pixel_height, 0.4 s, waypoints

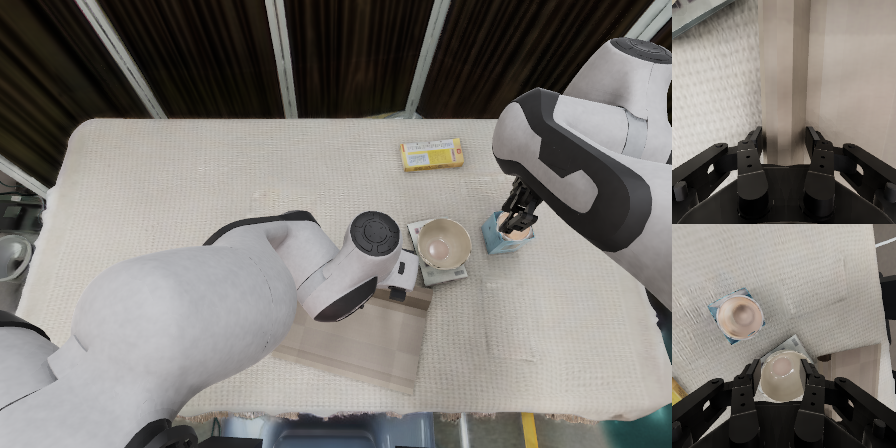R 311 649 260, -8 97 -21, -34 -23 -91, 42. L 49 817 174, 0 100 0, -25 0 -97, 44. Camera 842, -1 94 35, 100 1 0

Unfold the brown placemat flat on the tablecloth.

R509216194500500500501 L363279027499500500456
